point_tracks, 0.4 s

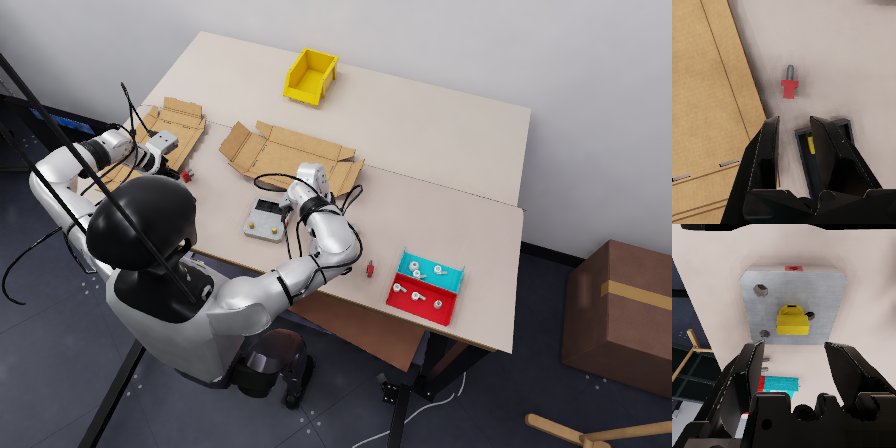R -16 0 983, 25 56 79, 28 -82 49, 50. L -417 -127 1088, 24 17 96, 81 51 -29, 24. Camera 937, 0 -50 -86
0: (313.6, 191.9, 0.888)
1: (324.4, 236.8, 0.966)
2: (333.4, 211.7, 1.000)
10: (141.2, 159.6, 0.973)
11: (179.0, 178.6, 1.081)
12: (166.9, 170.3, 1.094)

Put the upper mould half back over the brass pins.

0: (314.9, 195.1, 0.897)
1: (325.6, 239.1, 0.975)
2: (334.3, 213.7, 1.010)
10: (141.2, 159.6, 0.973)
11: (179.0, 178.7, 1.081)
12: (166.9, 170.4, 1.094)
